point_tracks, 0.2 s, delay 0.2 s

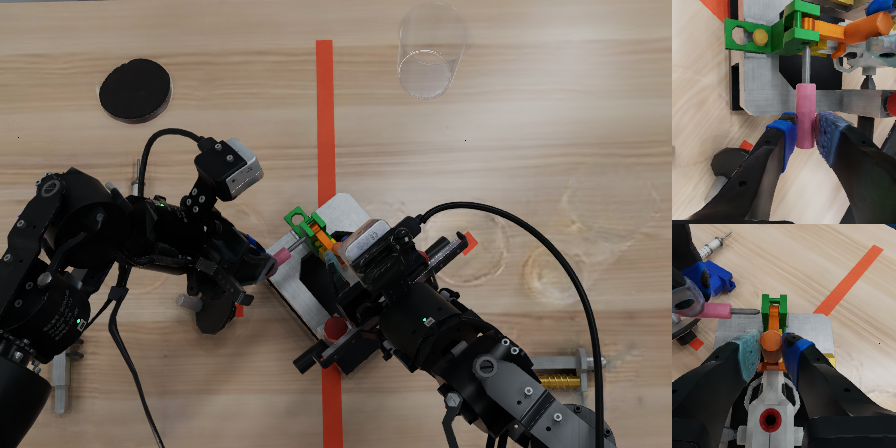R 3 24 719, -56 -48 67, 76 -62 18, 14. L -66 37 730, 65 21 73, 57 50 -65, 11. Camera 816, 0 -30 -95
0: (420.9, 323.6, 0.638)
1: (325.3, 261.8, 0.716)
2: (352.7, 239.0, 0.722)
10: (162.5, 237.8, 0.642)
11: (274.3, 271.8, 0.720)
12: (257.3, 254.3, 0.740)

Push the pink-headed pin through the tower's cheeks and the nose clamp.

0: (420.9, 323.5, 0.638)
1: (330.8, 257.2, 0.717)
2: (347.1, 243.6, 0.720)
10: (163.7, 236.5, 0.643)
11: (273.1, 265.0, 0.724)
12: (262.1, 254.0, 0.737)
